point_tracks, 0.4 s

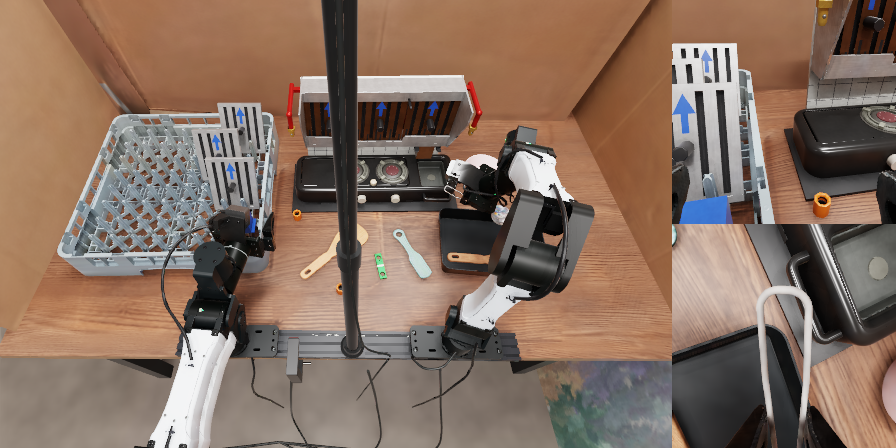R 326 -64 905, -21 19 96, 40 -88 26, 15. L -190 -22 816, 21 -79 58, 98 17 -13, 88. Camera 880, -1 -52 -86
0: (496.6, 184.6, 0.790)
1: (463.9, 204.6, 0.900)
2: (468.3, 192.6, 0.909)
10: (232.2, 259.1, 0.747)
11: (274.9, 218.1, 0.809)
12: (229.8, 210.3, 0.823)

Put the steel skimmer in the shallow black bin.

0: (504.6, 183.2, 0.804)
1: (479.2, 208.6, 0.912)
2: (479.8, 201.6, 0.919)
10: (245.9, 238.3, 0.724)
11: (279.2, 196.8, 0.792)
12: (249.7, 193.1, 0.801)
